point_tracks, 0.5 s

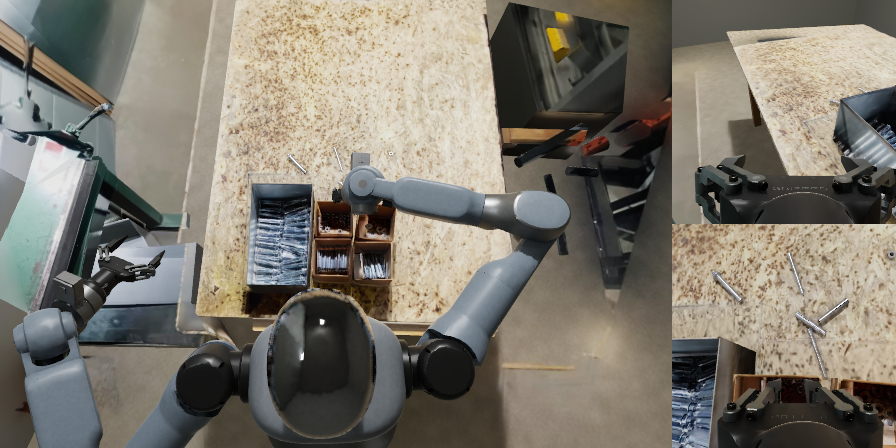R 19 -69 1177, -16 5 99, 99 6 15, 25. L -475 48 1009, 29 -56 78, 93 35 -10, 103. Camera 1248, 1 -32 -95
0: (350.5, 195.7, 1.058)
1: (335.0, 200.1, 1.173)
2: (350.2, 201.0, 1.180)
10: (111.8, 274.4, 0.915)
11: (168.4, 252.0, 1.003)
12: (124.8, 234.4, 1.015)

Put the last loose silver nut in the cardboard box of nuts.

0: (376.4, 158.3, 1.113)
1: (363.4, 165.7, 1.232)
2: (378.3, 168.0, 1.234)
